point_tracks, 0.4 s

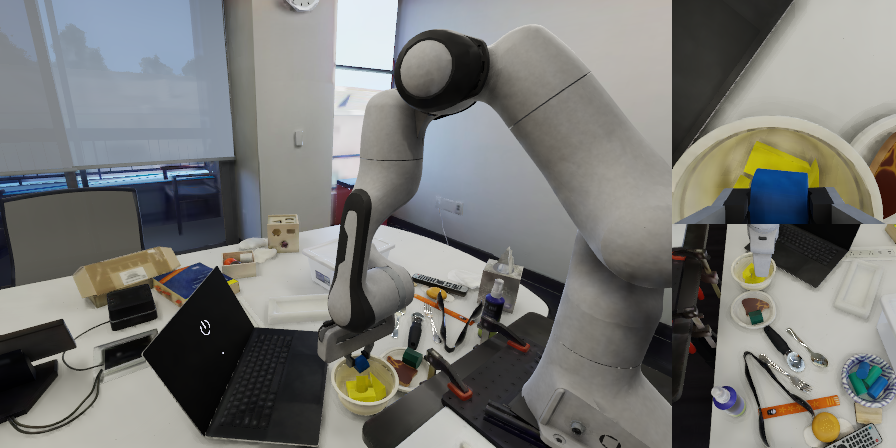R 53 315 791, 4 96 26, 83 -18 53, 30. Camera 651, 3 -94 -34
0: (357.3, 312.2, 0.760)
1: (349.8, 362.1, 0.778)
2: (366.7, 353.7, 0.805)

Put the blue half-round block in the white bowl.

0: (355.4, 323.2, 0.765)
1: (348.0, 371.9, 0.785)
2: (364.3, 364.3, 0.809)
